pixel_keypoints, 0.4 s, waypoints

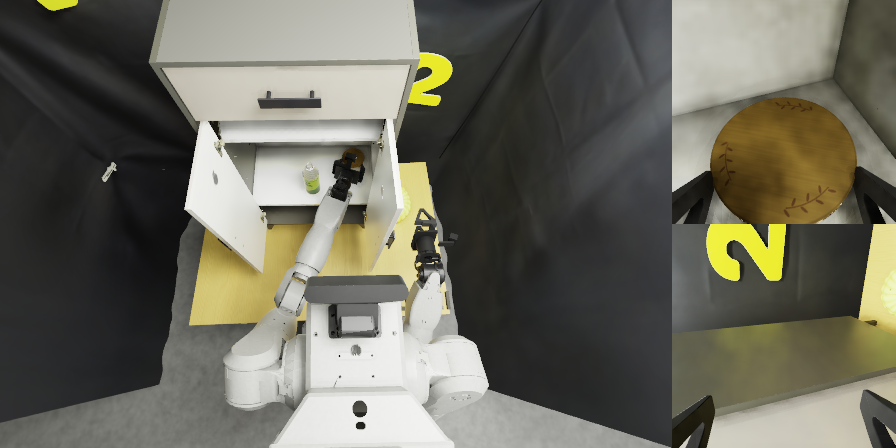R 288 -13 1132, 1 -78 63, 5 63 77, 89. L 67 -261 1428, 25 -68 69, 96 29 -7, 86. Camera 1607, -1 -33 -94

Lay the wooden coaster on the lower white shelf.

R589538498586478494582510502 L509432509525413509505404508
